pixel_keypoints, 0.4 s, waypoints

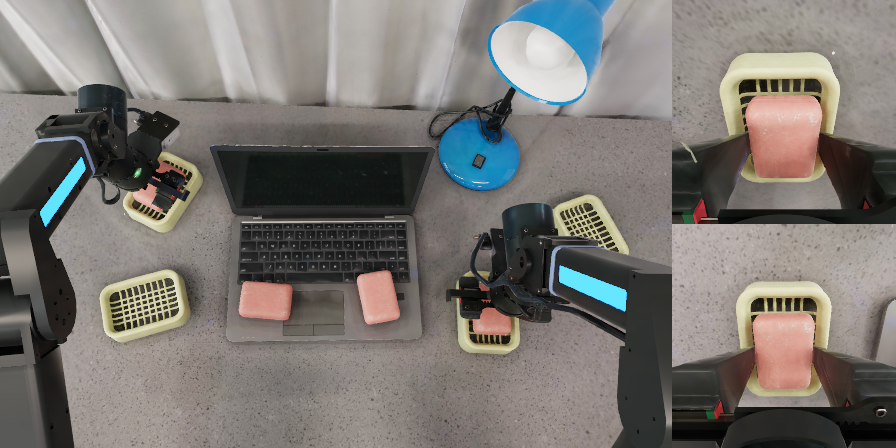R 240 131 817, -2 36 93, -100 -6 0, 55. L -296 -62 882, 8 16 98, -89 -44 14, 55. Camera 844, 2 -36 -93

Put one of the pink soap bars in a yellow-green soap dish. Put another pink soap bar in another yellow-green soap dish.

R681599500683630500626625500 L289416501302427502346460499
